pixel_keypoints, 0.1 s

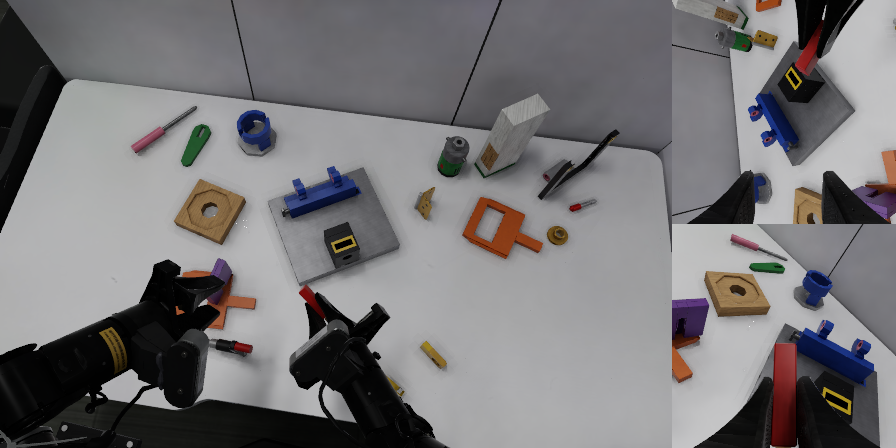R -25 114 699, -44 -60 66, 73 -67 -12, 11. L -151 90 612, 53 -24 81, -23 88 41, 35. Camera 870, 0 -38 -92

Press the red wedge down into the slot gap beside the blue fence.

R538731463491617451501603449 L298670492383641492385575496
